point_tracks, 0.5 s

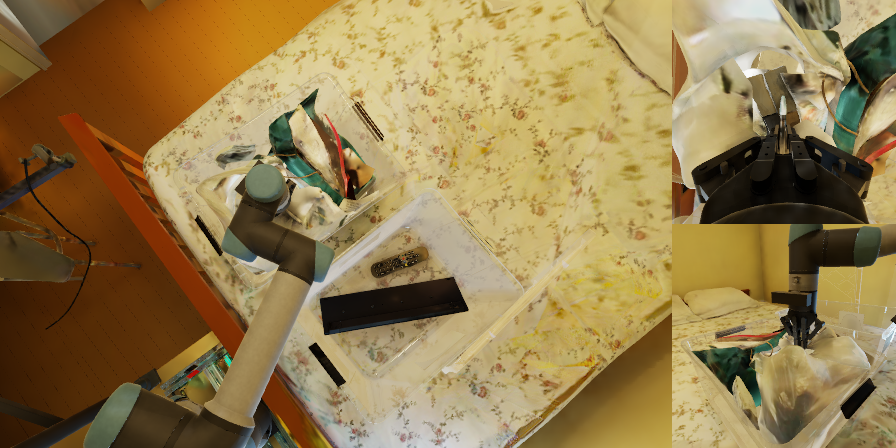R -149 -50 1060, -3 11 99, 60 -79 11, 10. Camera 1301, 0 -13 -99
0: (275.1, 197.5, 0.941)
1: (277.0, 209.8, 1.058)
2: (283.8, 201.1, 1.061)

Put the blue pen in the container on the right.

0: (274.5, 197.4, 0.935)
1: (277.7, 208.1, 1.054)
2: (282.4, 202.1, 1.056)
